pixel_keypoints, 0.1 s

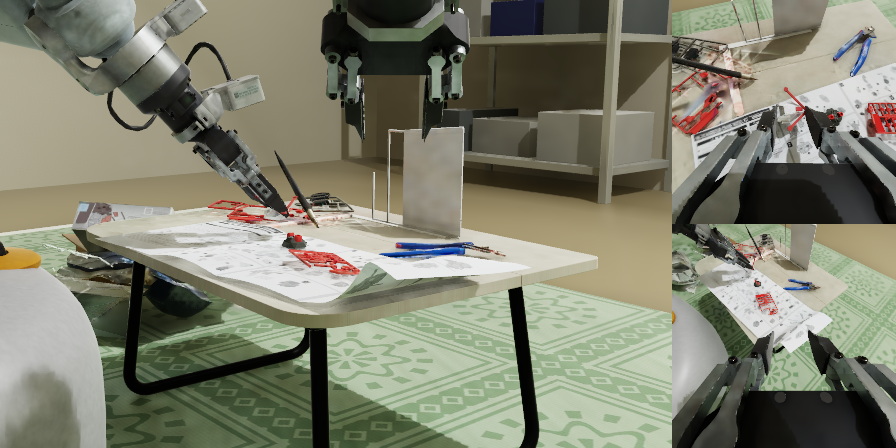R 42 -69 629, 5 50 87, 100 1 -6, 42. L -67 -19 974, 63 69 36, 34 17 -92, 33. Camera 198, 0 -98 -18

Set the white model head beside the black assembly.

R559189500518360500596361500 L358372496435491502425481492
